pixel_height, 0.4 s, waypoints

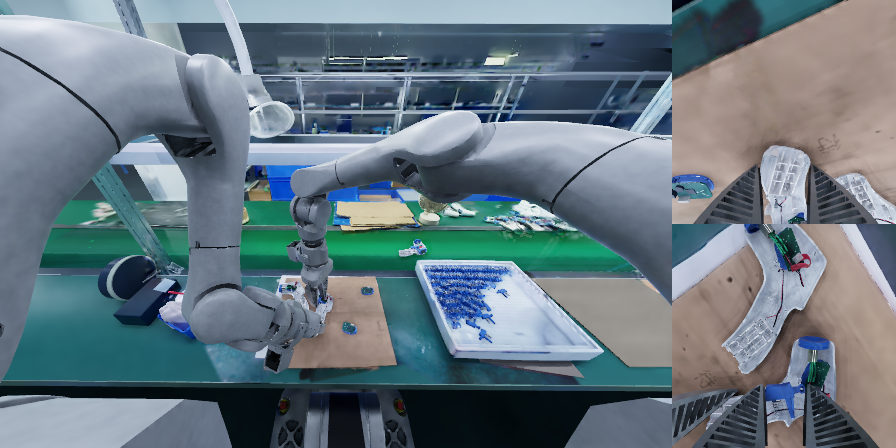R -55 564 402, 2 100 -3, 55 2 84, 35. L -61 590 333, 22 86 46, -92 2 39, 41. Base. Camera 617, 0 55 84, 100 0 0

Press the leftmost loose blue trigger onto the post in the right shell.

R319301043500500500495 L316324027500500500494 B500500500
